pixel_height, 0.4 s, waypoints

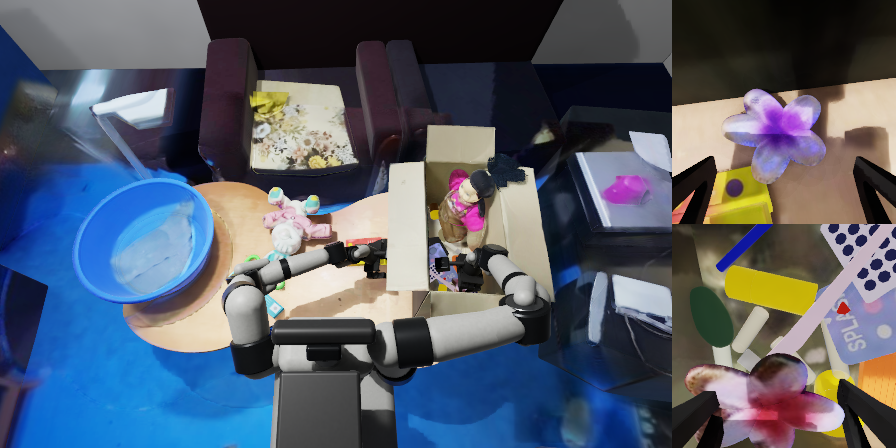R 391 1153 379, -7 98 -19, 11 19 97, 66. L 173 1210 465, 73 68 -6, -18 10 -98, 89. Camera 1271, -1 89 46, 100 1 0

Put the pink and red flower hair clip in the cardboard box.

R459288081499499496459 L390264060500500500500
